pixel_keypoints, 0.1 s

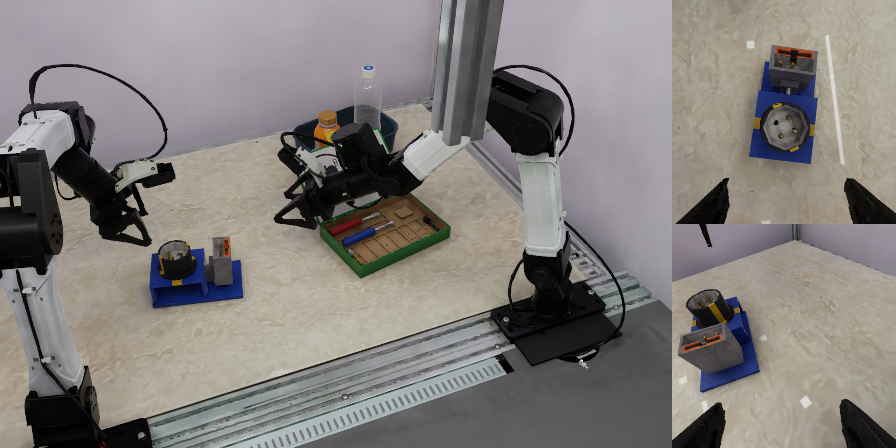R -93 -33 1284, -89 28 36, 16 -54 82, 82. L -331 2 1169, 49 60 63, 29 58 -76, 79. Camera 909, -1 -77 -64

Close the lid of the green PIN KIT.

R513412492449462505471422507 L254425486306522487304466489
